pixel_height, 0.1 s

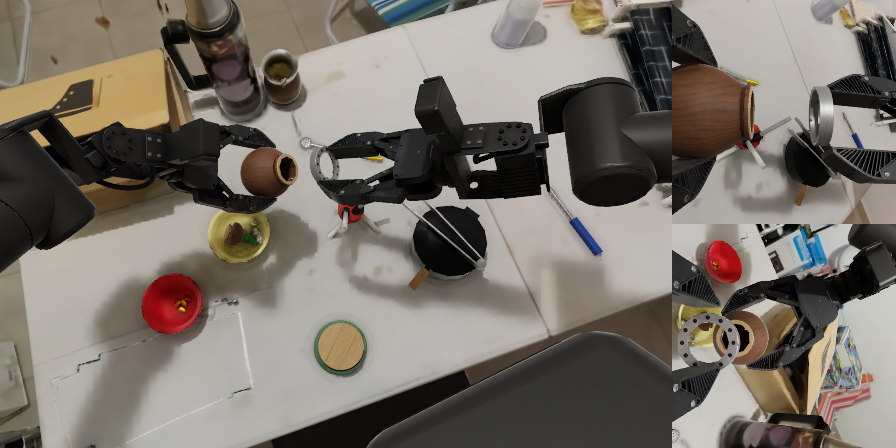R -6 586 279, -87 46 17, 25 12 96, 55. L -100 652 296, 72 67 18, 3 23 -97, 80. Camera 862, 0 95 31, 100 0 0

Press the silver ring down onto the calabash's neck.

R322162279501497502459 L273173213499500499459
